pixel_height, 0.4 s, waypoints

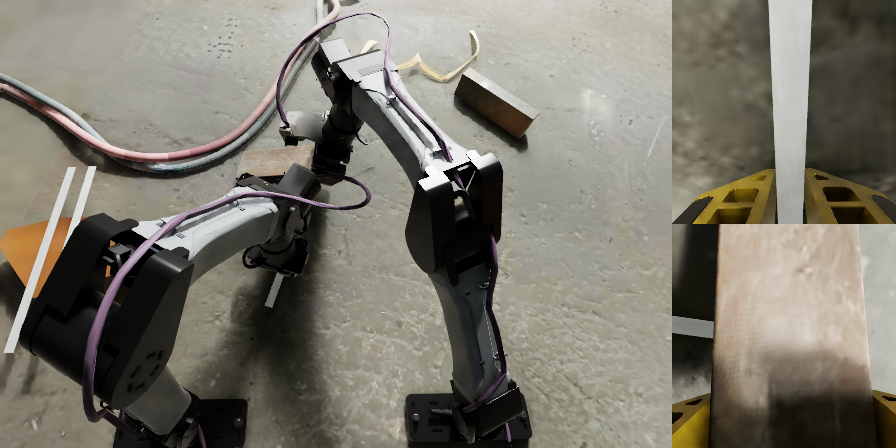R 3 618 439, -25 96 8, 10 -5 99, 71. L -73 689 244, 0 100 1, 96 0 -26, 14. Camera 702, 4 90 43, 100 -4 0

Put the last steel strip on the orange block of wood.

R325161080500501501481 L222321050498517500486
